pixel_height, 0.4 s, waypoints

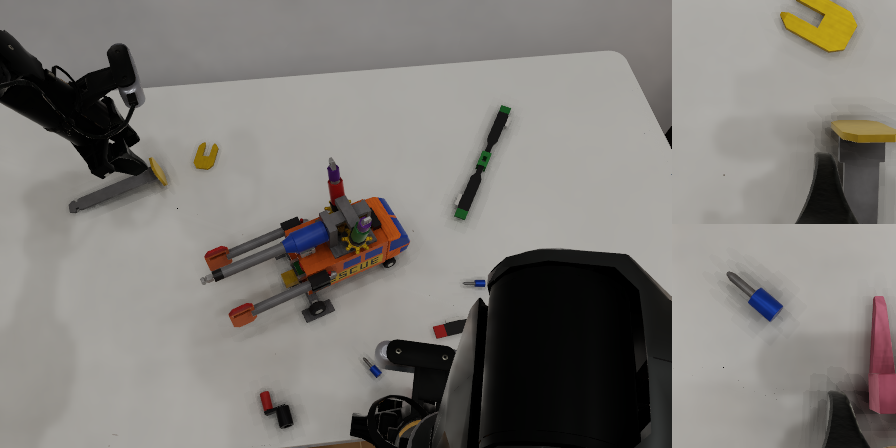R 92 702 161, 7 91 42, 99 -1 -14, 39. L -275 643 498, 39 91 16, 37 1 -93, 44. Camera 718, 0 86 51, 100 0 0

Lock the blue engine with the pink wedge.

R416415016501501501499 L132152075500500500501
